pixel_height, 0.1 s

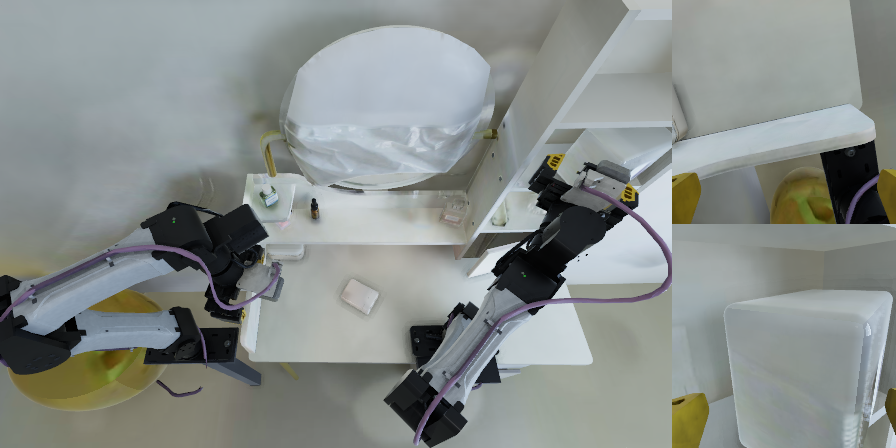R 431 486 378, 57 -15 81, 82 -2 -58, 93. L -183 688 241, 19 98 -4, -21 0 -98, 94. Camera 878, -1 87 50, 100 1 0

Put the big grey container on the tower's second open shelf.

R579171392500480501501 L249290190500500500501
